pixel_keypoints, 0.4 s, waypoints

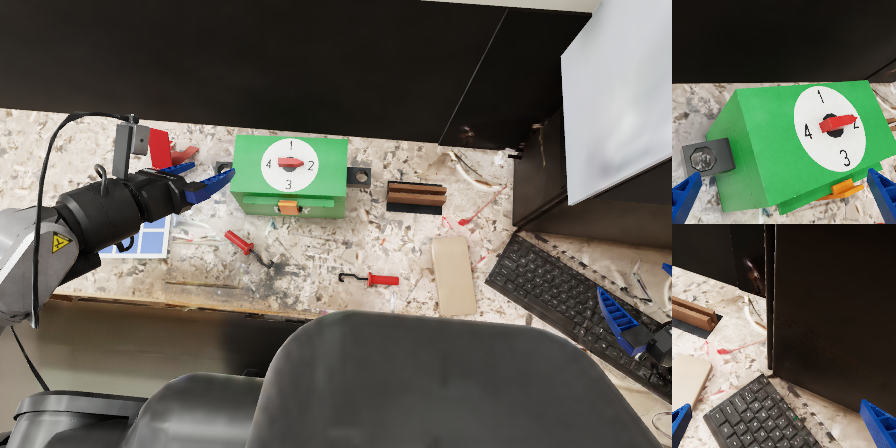R 440 89 645, -25 -59 77, 94 -32 6, 102. L -215 -87 742, 60 -41 69, 80 18 -58, 102. Camera 914, 0 -26 -97

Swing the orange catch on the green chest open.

L326502542408464539367476547
